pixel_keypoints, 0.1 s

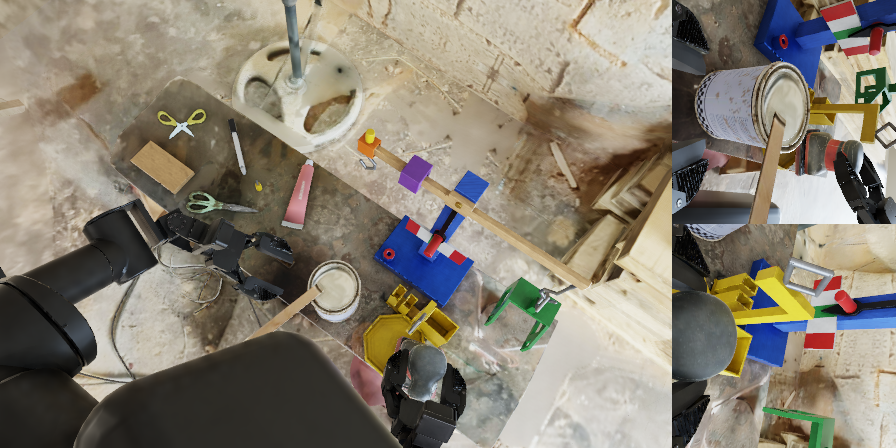R 173 251 834, 26 -60 76, 95 30 -9, 71. L -104 107 910, 81 41 42, -27 90 -35, 58. Camera 995, 0 -36 -93

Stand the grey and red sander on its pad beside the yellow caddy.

R602792489596695486622710490 L397544500444606499456549501
